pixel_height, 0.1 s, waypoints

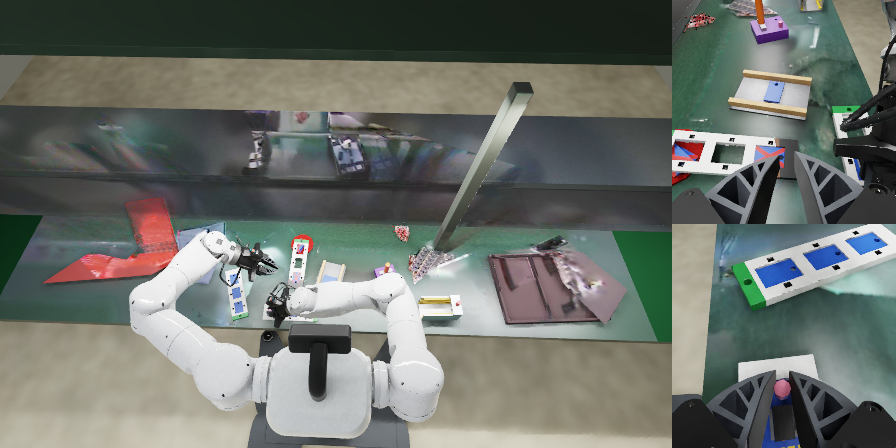R -260 1350 408, -66 74 12, 17 0 98, 11. L -236 1222 526, 74 68 -3, -4 -1 -100, 21. Camera 1377, 0 86 51, 100 1 0

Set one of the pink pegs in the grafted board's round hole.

R271311024500500500489 L275269154500500500501
